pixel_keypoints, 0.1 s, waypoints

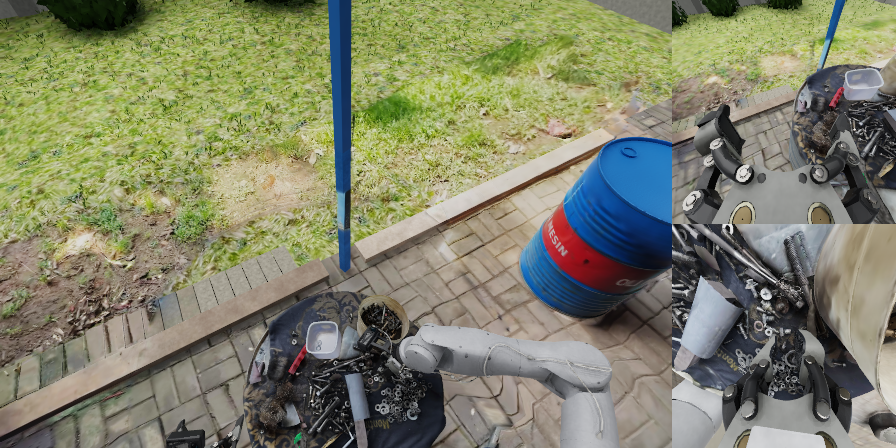R 143 428 1038, -34 52 78, 58 -54 61, 24. L -286 454 813, -10 -59 80, 99 -8 6, 121. Camera 1115, 0 -61 -79

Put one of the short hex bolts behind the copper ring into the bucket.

R564704515541727512549706517
